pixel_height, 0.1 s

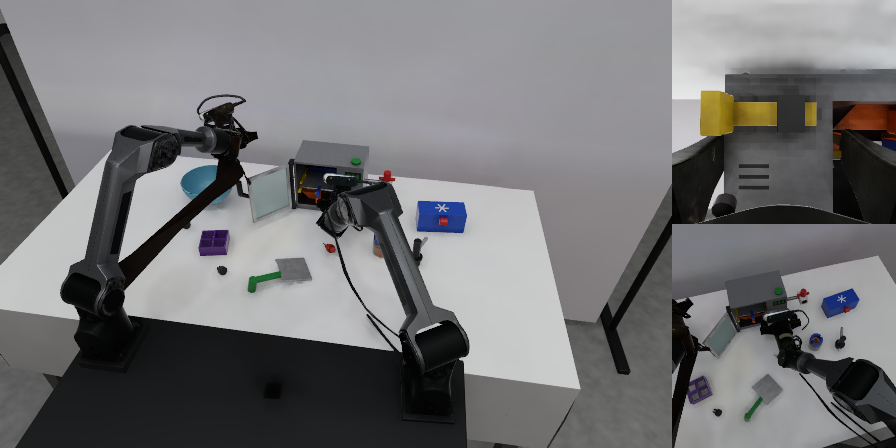R 32 832 1076, 18 39 90, -98 0 20, 79. L -291 701 1180, -17 46 87, -97 9 -23, 25. Camera 888, 0 65 76, 100 0 0

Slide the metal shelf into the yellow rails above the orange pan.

R348200056498499500519 L231139188500500500501
